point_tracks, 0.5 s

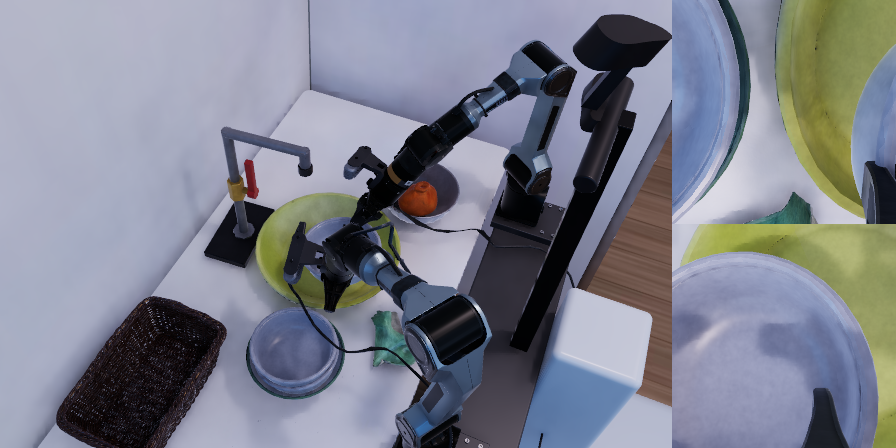R 53 -17 1332, -51 57 64, 42 -48 77, 42. L -3 101 1249, -9 31 95, 22 -92 32, 5. Camera 1186, 0 -63 -78
0: (395.6, 179.5, 1.255)
1: (355.9, 223.2, 1.308)
2: (367.7, 208.7, 1.356)
10: (340.7, 261.1, 1.135)
11: (336.1, 270.9, 1.253)
12: (333.2, 283.3, 1.245)

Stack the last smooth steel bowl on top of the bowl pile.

0: (397.7, 169.8, 1.246)
1: (357.6, 214.1, 1.299)
2: (369.7, 199.9, 1.347)
10: (340.0, 261.5, 1.131)
11: (335.1, 272.0, 1.248)
12: (332.7, 281.9, 1.241)
